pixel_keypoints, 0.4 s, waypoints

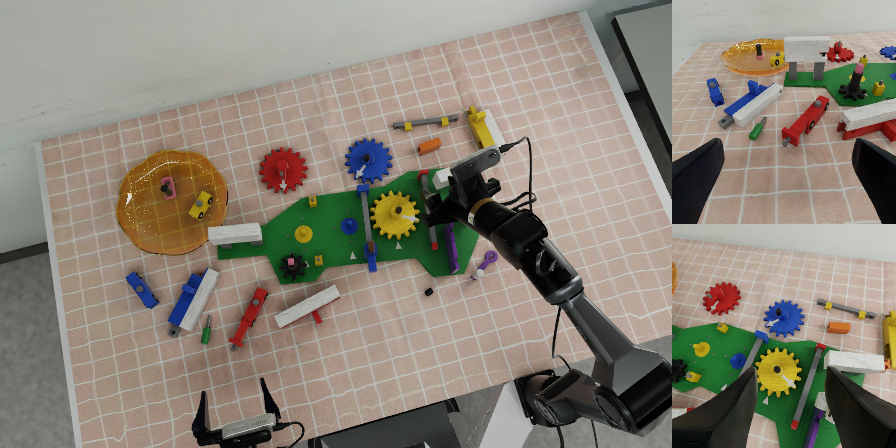R 185 -61 964, -34 -35 87, 88 -44 17, 51. L -189 314 1002, -21 -77 60, 98 -19 10, 101. Camera 1180, 0 -26 -97

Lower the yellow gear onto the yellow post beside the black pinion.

R587455603549460603576436600
